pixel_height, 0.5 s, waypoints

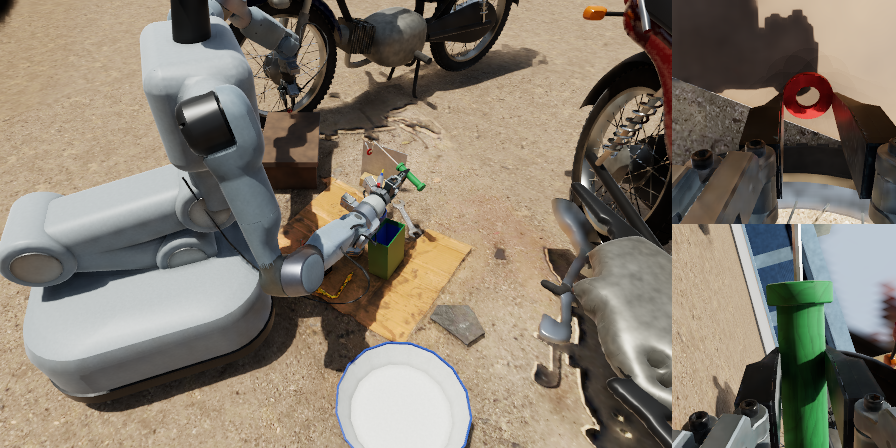R 229 813 1046, 64 -13 75, 7 -97 -22, 22. L -208 903 1626, -5 100 8, -90 -1 -43, 24. Camera 1109, 0 71 71, 100 0 0

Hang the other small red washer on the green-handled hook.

R406173297500500500479 L313112280473492483476
